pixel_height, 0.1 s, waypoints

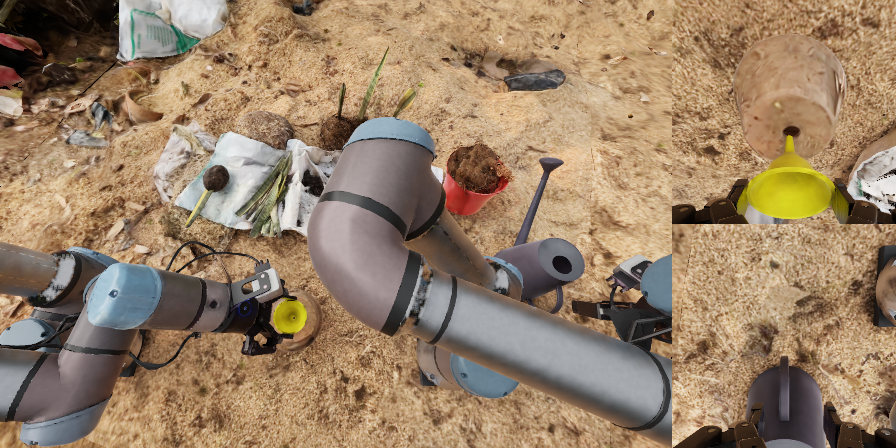R 506 566 49, 1 98 20, -100 0 6, 52. L -103 584 33, 55 83 -4, 6 1 100, 69. Camera 788, -1 93 38, 100 1 0

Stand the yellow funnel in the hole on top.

R591307221500500500499 L291317190501500499459
